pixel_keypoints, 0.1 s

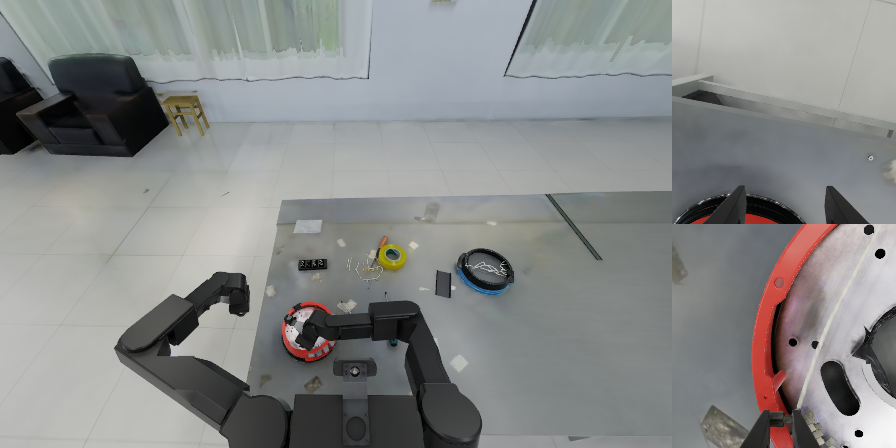R -123 455 1028, -33 72 61, 40 -48 78, 11. L -363 329 1044, -15 71 69, -19 -70 68, 39. Camera 1158, -2 -69 -72

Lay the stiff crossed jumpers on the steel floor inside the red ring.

R477657514468682520470675511 L403603500407615504406640496
